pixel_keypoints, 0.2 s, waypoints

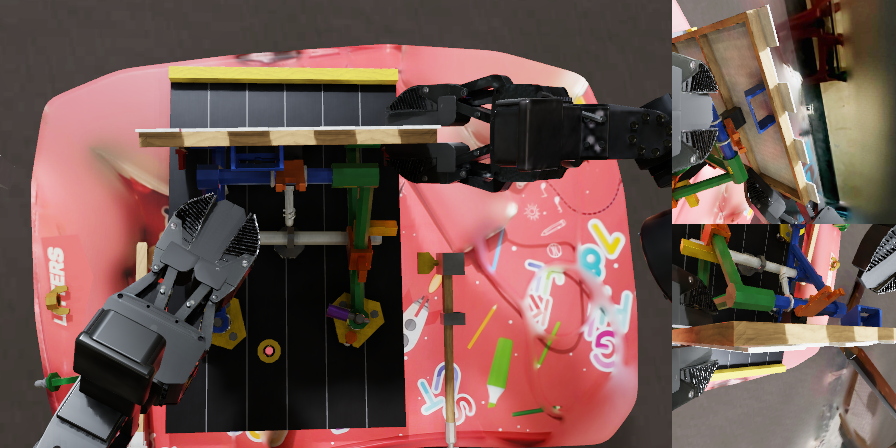R 61 -86 700, -77 -7 64, -1 -99 -12, 15. L -94 -5 621, 37 -74 57, 89 46 2, 0. Camera 858, 8 -14 -99

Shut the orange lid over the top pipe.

R676365500562383499562352501 L360671495423492492401480491
